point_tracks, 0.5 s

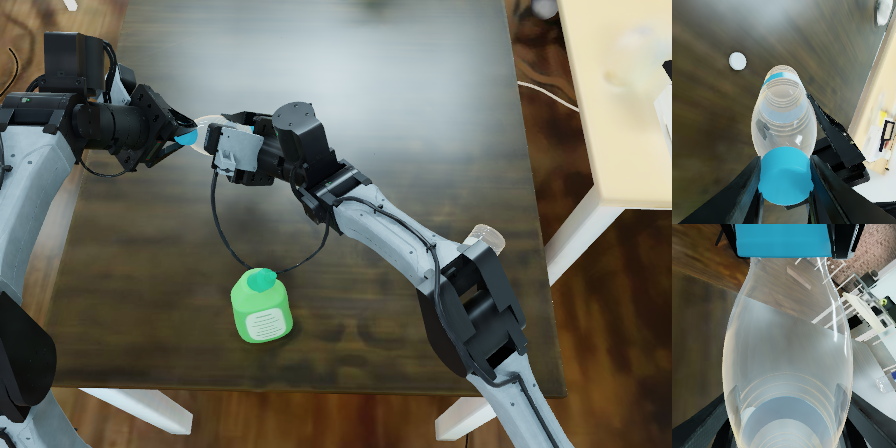R -174 -135 888, -80 -34 49, 25 -94 -25, 61. L -222 -131 814, 47 -9 88, 64 -66 -41, 31. Camera 883, 1 -45 -89
0: (283.3, 159.8, 0.830)
1: (220.0, 162.6, 0.898)
2: (230.5, 112.4, 0.878)
10: (113.5, 127.4, 0.709)
11: (191.1, 119.5, 0.804)
12: (172.3, 145.2, 0.825)

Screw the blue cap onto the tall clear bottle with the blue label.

0: (275.3, 155.8, 0.806)
1: (206.9, 153.6, 0.864)
2: (216.2, 108.5, 0.844)
10: (123.7, 133.2, 0.728)
11: (199.4, 141.1, 0.824)
12: (178.4, 138.1, 0.843)
